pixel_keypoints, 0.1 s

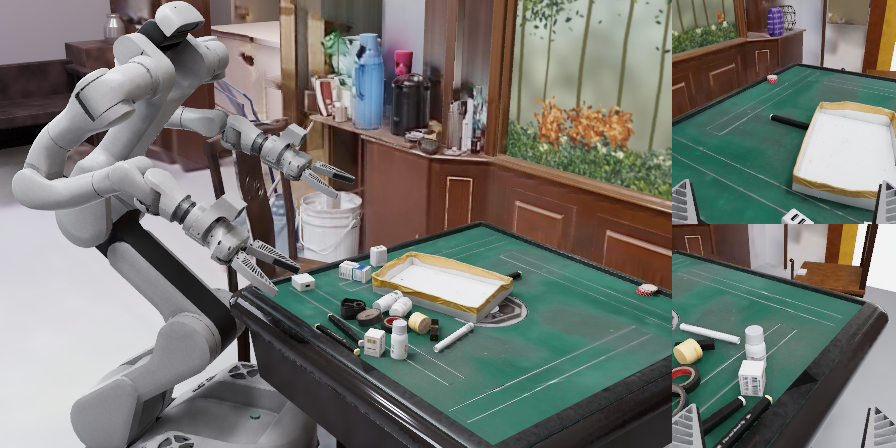R -109 116 1672, 82 56 -10, -33 32 -89, 110. L 18 -99 2142, 87 46 -17, -35 34 -87, 119. Camera 847, 0 -94 -34

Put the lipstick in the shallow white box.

R427534490483567495461607491 L468415500498456502515435498
